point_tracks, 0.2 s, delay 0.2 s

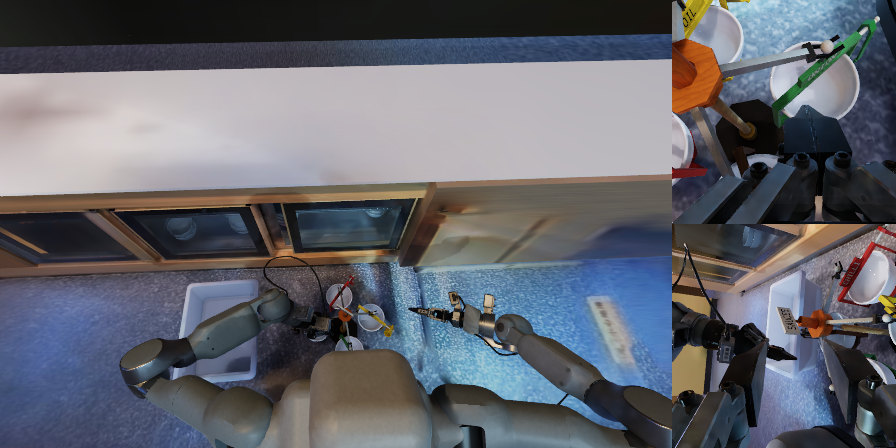R 257 286 1061, -88 -7 47, 43 30 85, 37. L -13 401 1159, 60 51 62, -21 84 -50, 0. Camera 1508, 1 -50 -87
0: (451.1, 317.3, 1.004)
1: (411.3, 309.1, 1.036)
2: (415.2, 310.4, 1.085)
10: (311.0, 323.6, 1.085)
11: (331.7, 336.9, 1.154)
12: (332.9, 331.3, 1.164)

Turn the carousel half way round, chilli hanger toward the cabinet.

0: (451.1, 317.3, 1.005)
1: (411.3, 309.1, 1.036)
2: (415.2, 310.4, 1.086)
10: (301.0, 318.2, 1.051)
11: (323.0, 331.9, 1.121)
12: (324.3, 326.2, 1.131)
